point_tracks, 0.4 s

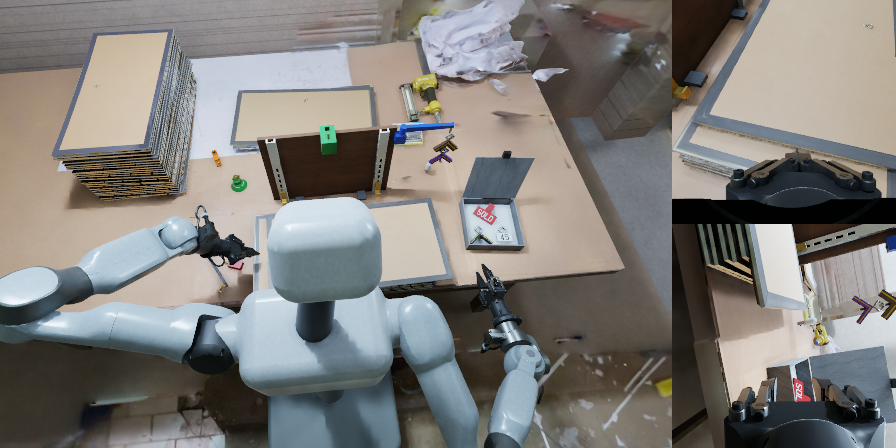R 456 147 1210, -12 -72 68, 12 -70 -71, 42. L -248 95 1222, 59 19 78, 34 82 -46, 0. Camera 1215, -1 -47 -88
0: (496.4, 303.7, 1.128)
1: (477.1, 276.8, 1.233)
2: (484.9, 264.7, 1.188)
10: (227.1, 248.6, 1.128)
11: (258.6, 256.6, 1.218)
12: (257.0, 251.2, 1.227)

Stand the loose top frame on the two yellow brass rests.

0: (493.3, 310.3, 1.128)
1: (474.0, 281.8, 1.230)
2: (481.3, 270.4, 1.183)
10: (227.1, 248.6, 1.128)
11: (258.5, 256.6, 1.218)
12: (257.0, 251.2, 1.227)
